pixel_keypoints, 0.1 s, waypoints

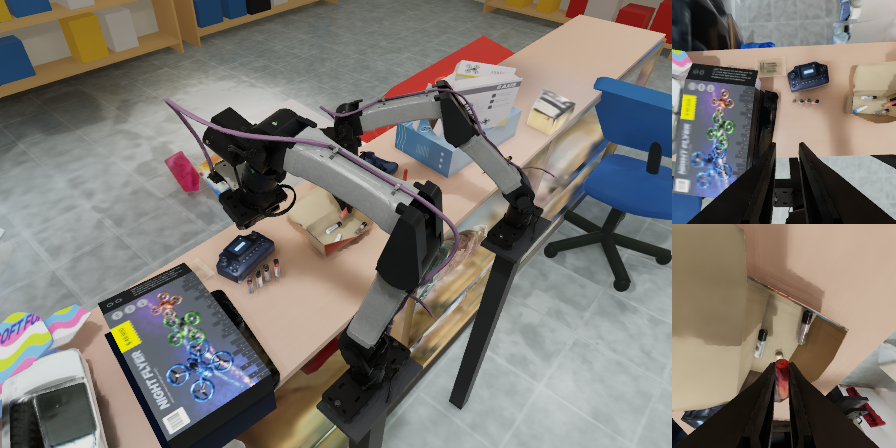R 29 -43 1226, 2 84 53, 89 23 -39, 12. L -165 -6 858, -31 47 82, 70 -47 54, 23. Camera 857, 0 -75 -66

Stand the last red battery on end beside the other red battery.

R515404488511465486518467490 L422442500419487498403502502
